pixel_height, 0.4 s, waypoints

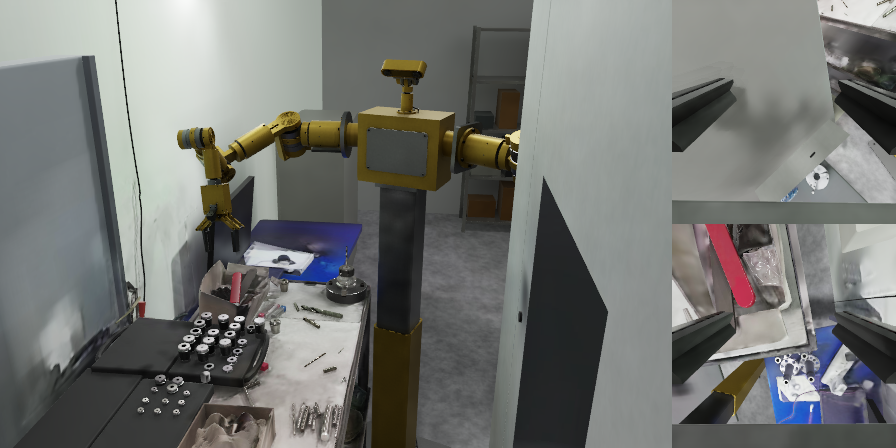R -366 745 1762, 9 98 -20, -93 15 34, 91. L 614 442 1648, -38 64 -66, -57 40 72, 91. Camera 865, 0 34 94, 100 0 0

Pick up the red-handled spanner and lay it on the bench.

R232279106487450520500 L550172423500500500500
